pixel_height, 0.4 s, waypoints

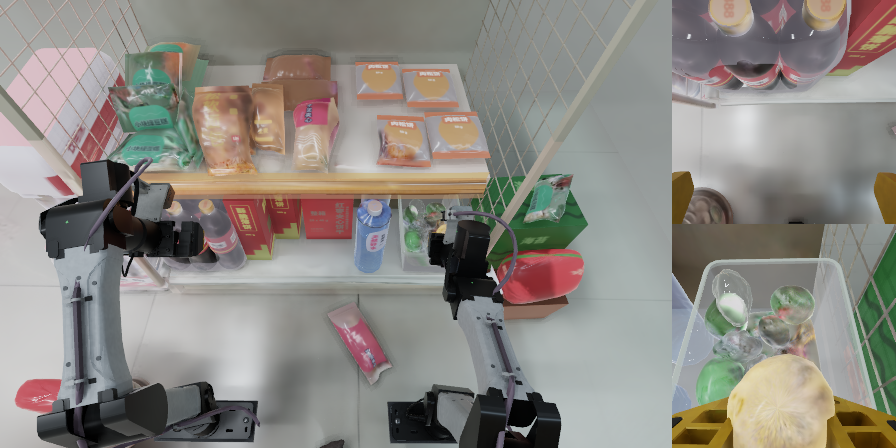R 245 741 455, 5 56 83, 100 -1 -5, 28. L -326 617 374, 2 90 45, 100 -2 -1, 94. Camera 1048, -1 83 55, 100 1 0

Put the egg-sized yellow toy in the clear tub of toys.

R438235259495497501498 L168241431500500500501
